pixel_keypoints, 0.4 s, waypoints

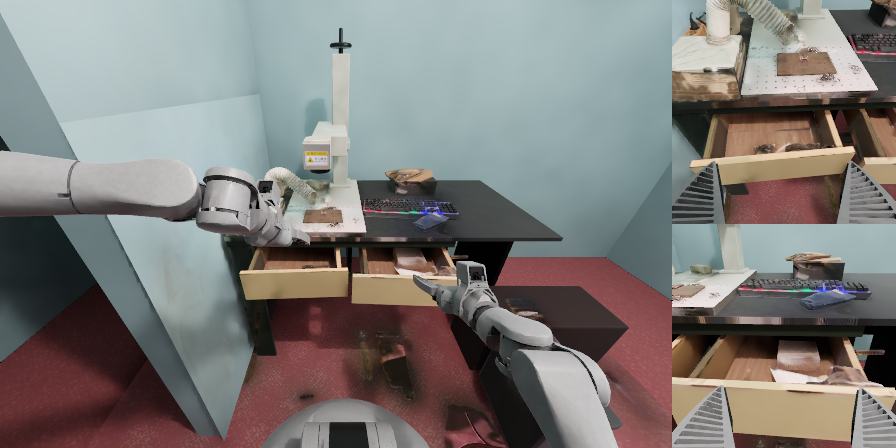R 298 160 721, 0 -10 99, 100 -1 -1, 119. L -140 46 672, 4 24 97, 100 3 -5, 119. Base. Camera 510, 0 -87 -50

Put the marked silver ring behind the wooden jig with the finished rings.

R620604500579581500623581500 L437511500474526500425524500 B518491500
